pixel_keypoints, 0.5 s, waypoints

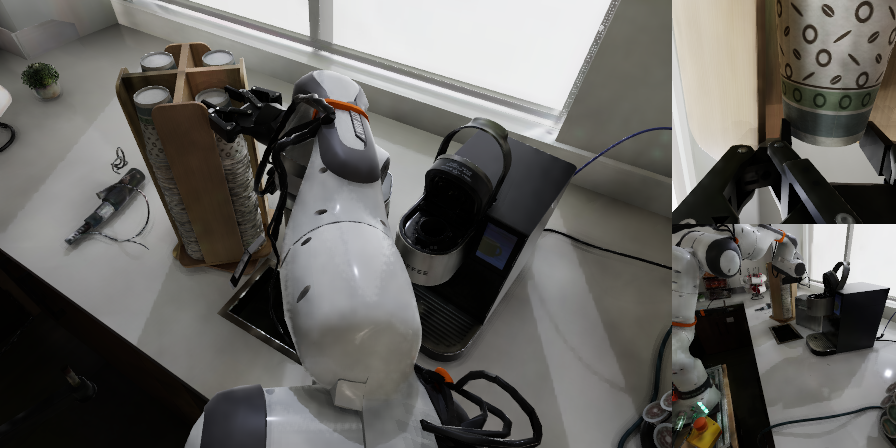R -212 -225 775, -82 -45 35, -57 61 -55, 55. Camera 866, 0 -66 -75

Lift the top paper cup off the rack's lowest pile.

R434331471397281475365310469
